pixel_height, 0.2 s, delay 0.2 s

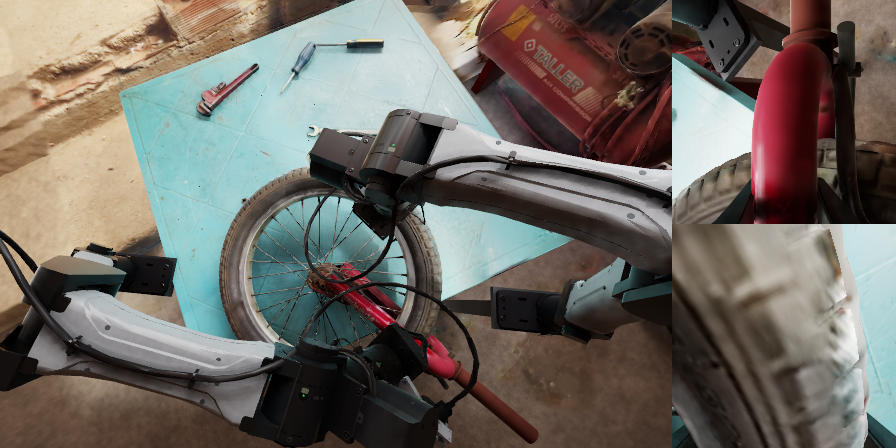R 72 510 157, 12 98 14, 71 -18 68, 61. L 97 503 -71, 63 76 17, -53 58 -61, 26. Camera 625, -5 97 24, 100 5 0

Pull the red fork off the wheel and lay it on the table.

R390210115498501497485 L399369122501523499484
